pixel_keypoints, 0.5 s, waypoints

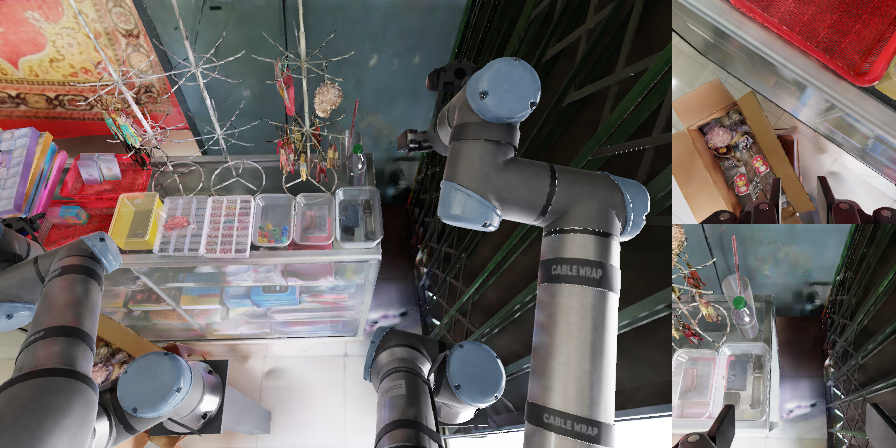R 185 -145 735, -2 2 100, 100 -2 2, 88. L -642 129 902, -14 36 92, 80 -50 32, 28. Camera 985, 0 -51 -86

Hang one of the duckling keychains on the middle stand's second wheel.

L199635522240639518218664513
